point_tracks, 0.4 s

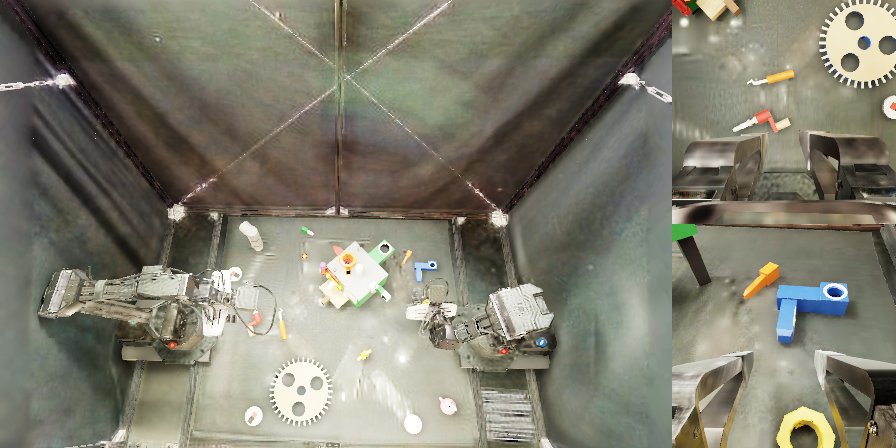R 284 217 1245, -7 -51 86, 100 -6 4, 46. L -255 226 975, 28 43 86, -2 89 -45, 24. Camera 1250, 1 -44 -90
0: (433.1, 316.9, 1.142)
1: (412.7, 291.1, 1.244)
2: (432.5, 289.8, 1.246)
10: (210.0, 300.0, 0.873)
11: (235.3, 320.9, 0.966)
12: (237.7, 303.7, 0.985)

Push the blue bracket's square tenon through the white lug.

0: (434.1, 316.9, 1.142)
1: (413.5, 291.1, 1.243)
2: (433.5, 289.5, 1.245)
10: (209.9, 299.9, 0.873)
11: (235.4, 320.8, 0.966)
12: (237.7, 303.8, 0.985)
